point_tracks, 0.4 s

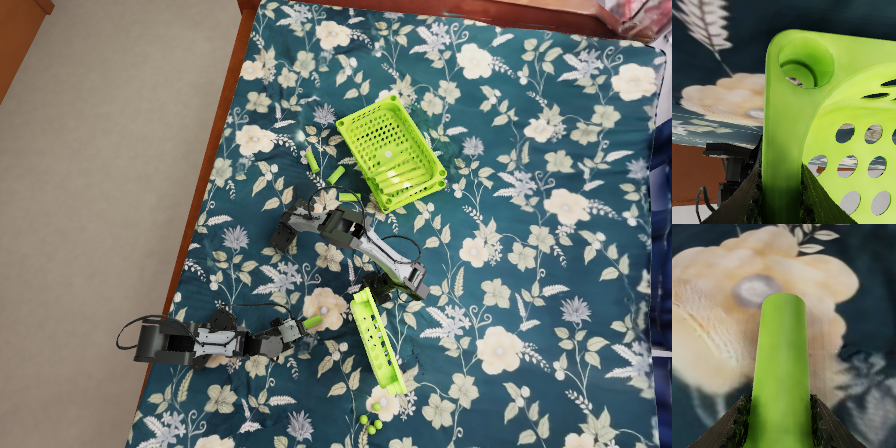R -111 335 1194, 73 -13 68, 40 88 -26, 29. L 74 241 1171, -63 52 57, 48 84 -24, 15. Camera 1265, 0 -29 -96
0: (271.0, 338.8, 1.113)
1: (299.3, 319.4, 1.201)
2: (304.8, 333.5, 1.188)
10: (385.6, 282.9, 1.102)
11: (361.8, 303.9, 1.167)
12: (356.3, 294.0, 1.175)

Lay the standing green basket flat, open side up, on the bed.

0: (269.7, 340.0, 1.110)
1: (299.7, 324.7, 1.194)
2: (302.0, 330.5, 1.189)
10: (385.7, 283.4, 1.099)
11: (360.6, 301.8, 1.167)
12: (357.7, 296.1, 1.172)
